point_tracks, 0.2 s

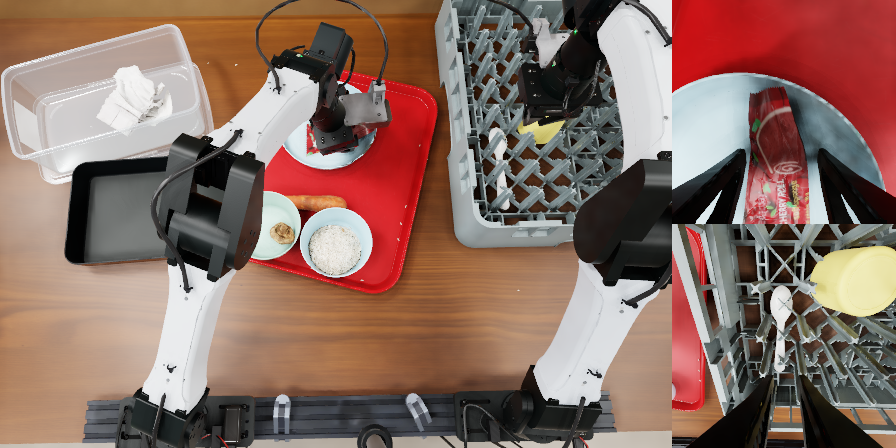R 305 -163 713, -1 32 95, 100 -1 1, 22. L 17 -166 855, 31 15 94, 16 96 -21, 57. Camera 789, 0 -30 -95
0: (572.8, 68.6, 0.599)
1: (521.0, 118.4, 0.713)
2: (548.2, 118.1, 0.713)
10: (323.4, 109.2, 0.742)
11: (348.8, 153.7, 0.847)
12: (341.9, 115.0, 0.863)

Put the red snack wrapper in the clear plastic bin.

0: (572.7, 68.5, 0.599)
1: (521.0, 118.2, 0.713)
2: (548.3, 117.9, 0.713)
10: (323.4, 109.0, 0.745)
11: (348.4, 151.9, 0.850)
12: (341.7, 116.3, 0.865)
